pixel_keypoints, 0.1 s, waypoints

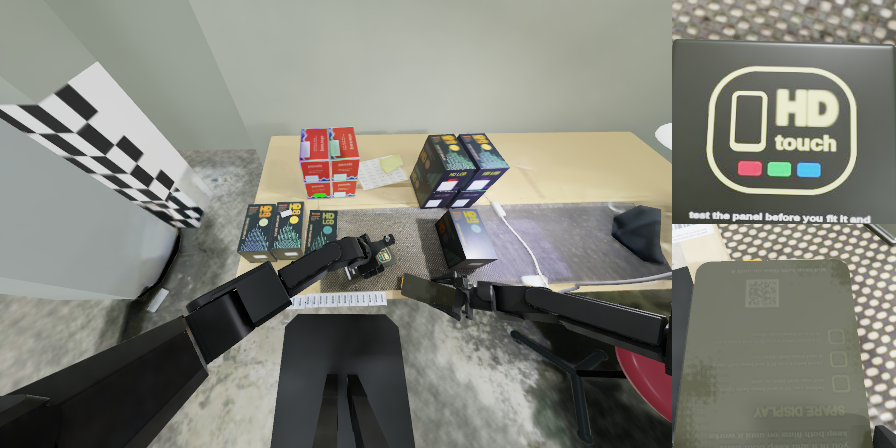R 294 205 563, -72 11 68, 33 -81 48, 71. L 126 114 638, 52 24 82, 34 82 -46, 80. Base. Camera 627, 0 -50 -87

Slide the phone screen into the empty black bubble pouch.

R647612502596623505598582498 L524547491544574493536538484 B500500500
